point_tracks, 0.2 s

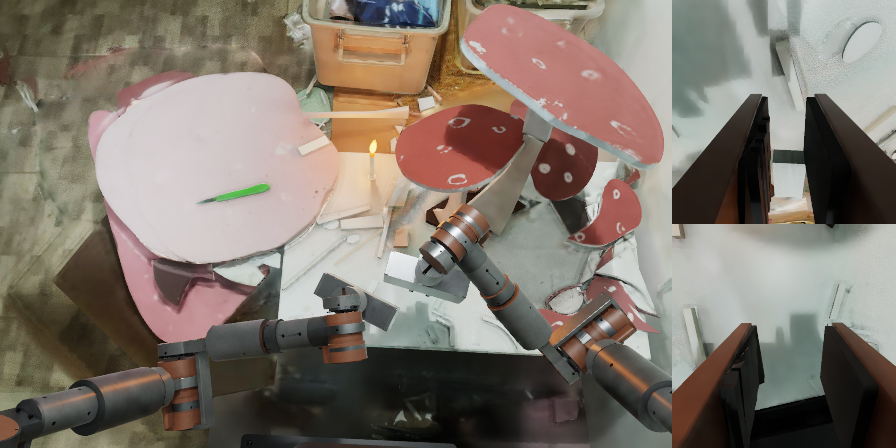R 166 123 1140, 6 26 96, 95 27 -13, 26. L 58 152 1155, 18 12 98, -88 -43 21, 13. Camera 1201, -1 -43 -90
0: (426.7, 276.4, 1.024)
1: (409.8, 283.5, 1.143)
2: (432.5, 290.2, 1.137)
10: (356.7, 301.1, 1.038)
11: (358.0, 297.0, 1.158)
12: (372.7, 304.6, 1.151)

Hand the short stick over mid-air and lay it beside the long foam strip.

0: (458.5, 294.8, 1.027)
1: (434.6, 302.5, 1.144)
2: (457.4, 301.4, 1.144)
10: (356.5, 301.5, 1.038)
11: (358.8, 298.1, 1.159)
12: (371.2, 304.5, 1.153)
